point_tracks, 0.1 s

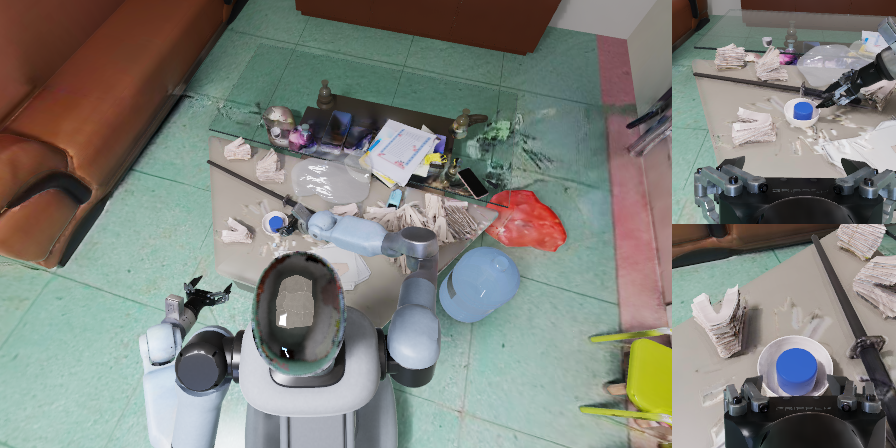R -217 -2 1466, -58 -2 82, 58 -72 39, 71. L -389 181 1188, 20 -42 89, 97 20 -13, 103. Camera 1388, 1 -48 -88
0: (297.0, 224.0, 1.368)
1: (275.2, 231.6, 1.448)
2: (289.5, 215.4, 1.484)
10: (197.7, 301.4, 1.081)
11: (235.1, 283.4, 1.180)
12: (200.1, 275.0, 1.196)

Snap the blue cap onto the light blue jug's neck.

0: (297.5, 224.5, 1.373)
1: (275.7, 232.1, 1.453)
2: (290.0, 215.9, 1.489)
